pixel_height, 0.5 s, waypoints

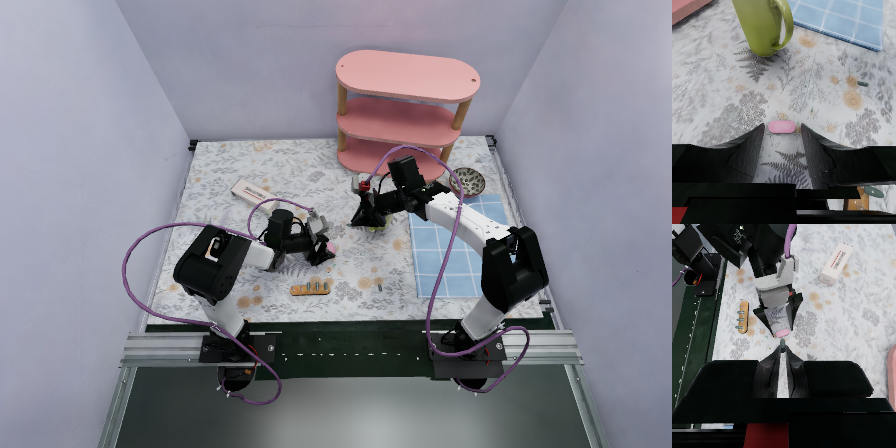R 39 787 477, -89 45 -2, 0 3 100, 7. L -33 925 471, 88 38 29, 34 -7 -94, 57. Camera 949, -1 86 51, 100 1 0

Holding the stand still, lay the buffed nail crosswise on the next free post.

R354222162500500500496 L341215194507538498466
